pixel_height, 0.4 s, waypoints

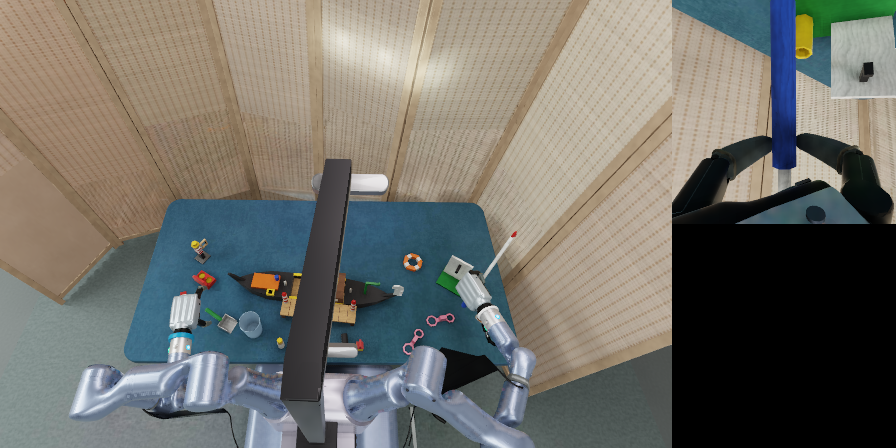R 485 1131 503, 62 62 48, -65 7 76, 17, tips 3 78 130, 5 120 137, -7 87 84, -25 86 81, -44 91 80. L -401 1160 445, 27 85 46, -19 -42 89, 98, tips -2 38 136, -2 153 144, 11 83 87, 29 83 82, 48 89 80. Camera 1333, 1 83 55, 100 -2 0

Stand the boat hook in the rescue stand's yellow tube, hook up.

R488273193524508481483i500499500 L206305172500500500501t500500500i500500500
